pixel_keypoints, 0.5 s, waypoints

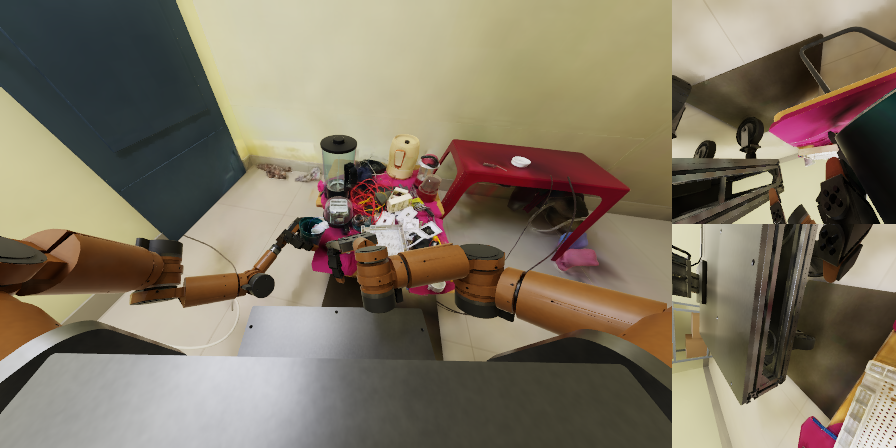R 47 182 732, 0 99 16, -53 13 -84, 150, tips -94 -46 167, -184 -206 114, -161 -229 105, -37 -90 43, -19 -109 35. L -87 71 846, 89 46 7, 13 -40 91, 52, tips -86 54 162, -120 140 138, -80 145 151, -37 90 42, -18 109 35. Base. Camera 737, 0 -67 -74

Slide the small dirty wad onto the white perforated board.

R511527492520562493500585490t500500500i500500500r500500500l500500500 L457505500483519493479528507t500500500i500500500m500500500r500501500l500500499 B500500500
